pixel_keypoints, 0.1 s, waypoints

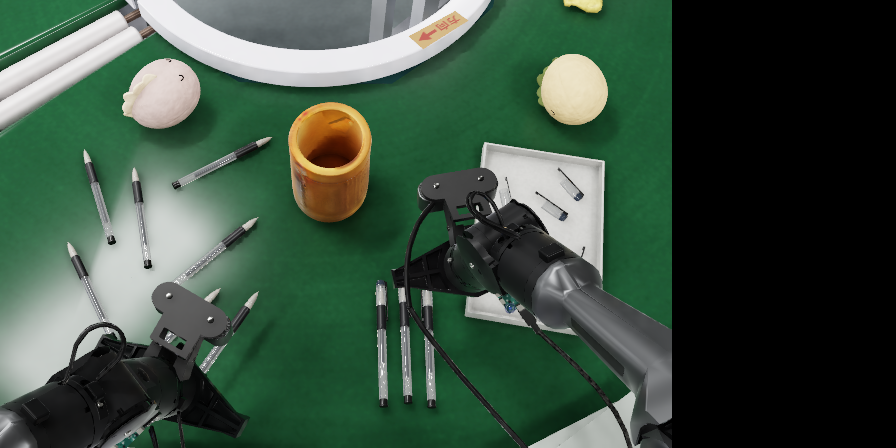R 138 55 867, -2 17 99, -98 17 -5, 12. L -151 163 809, 14 13 98, -87 -47 19, 5. Camera 850, 2 -45 -89

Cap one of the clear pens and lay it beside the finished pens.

R614582484592593487577606484 L287776481330749483345766483
